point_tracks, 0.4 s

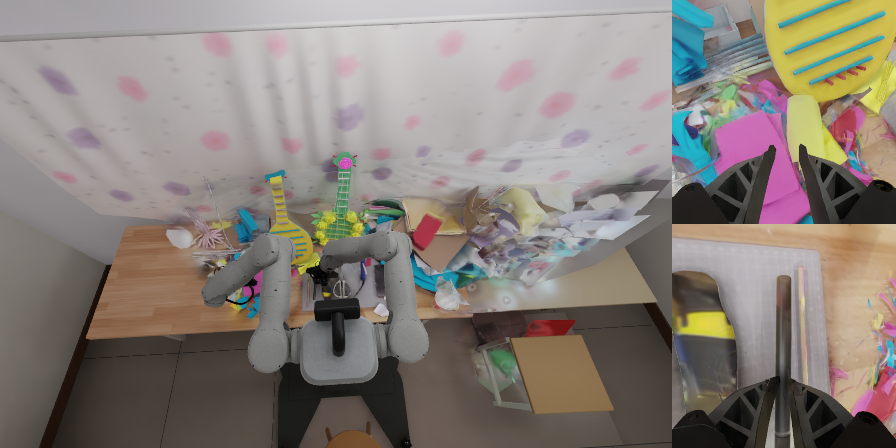R -95 285 1367, -34 62 71, -94 -21 -26, 11. L -379 213 1283, 22 -11 97, 94 28 -18, 24. Camera 1374, -2 -49 -87
0: (324.0, 270.7, 1.282)
1: (319.4, 283.8, 1.371)
2: (313.3, 282.8, 1.363)
10: (237.3, 279.2, 1.167)
11: (256.4, 272.7, 1.279)
12: (247.8, 269.7, 1.287)

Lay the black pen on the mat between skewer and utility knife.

0: (323.8, 271.9, 1.281)
1: (319.1, 285.5, 1.367)
2: (315.1, 285.3, 1.361)
